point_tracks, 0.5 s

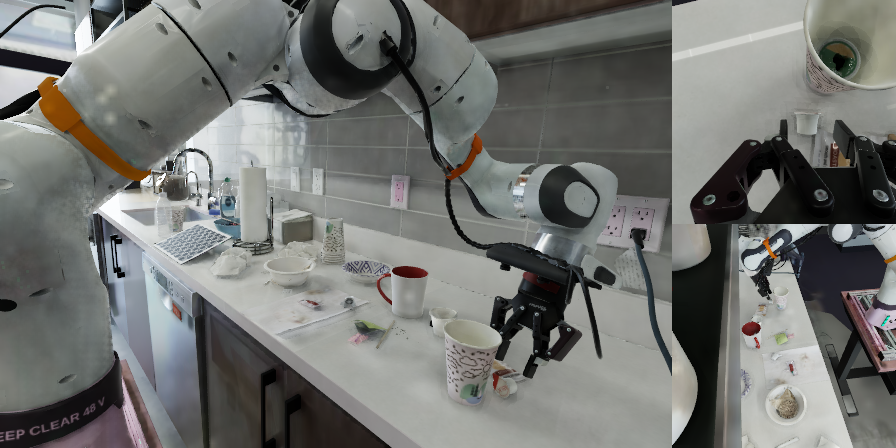R 298 232 586, -39 92 -1, -46 -19 87, 51. Camera 396, 3 -98 -21
0: (541.9, 296.6, 0.587)
1: (534.4, 374.7, 0.555)
2: (496.1, 352.2, 0.616)

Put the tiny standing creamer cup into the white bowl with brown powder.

0: (539.6, 309.7, 0.585)
1: (529.2, 388.0, 0.556)
2: (493.0, 363.4, 0.619)
